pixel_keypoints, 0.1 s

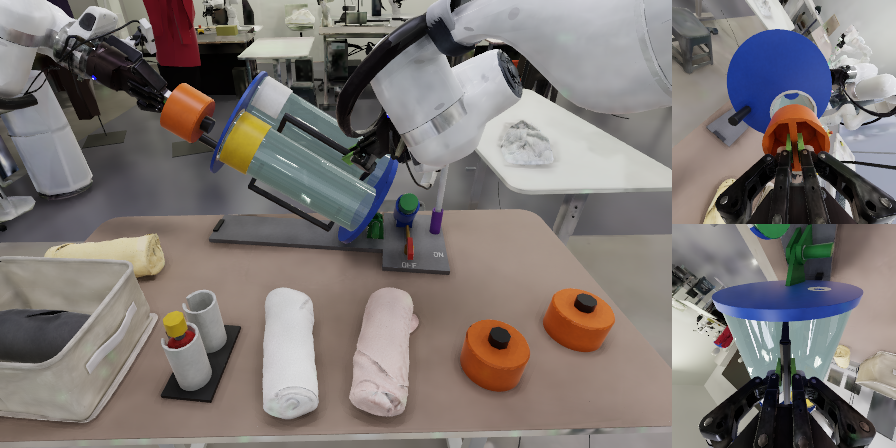R 32 -140 766, -58 17 80, -35 83 -44, 15. L -311 -230 741, 85 48 19, 37 -31 -87, 11. Camera 568, -2 -82 -57

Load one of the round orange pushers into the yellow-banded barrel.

R556366500517393496514404504 L289278502347324509347332496
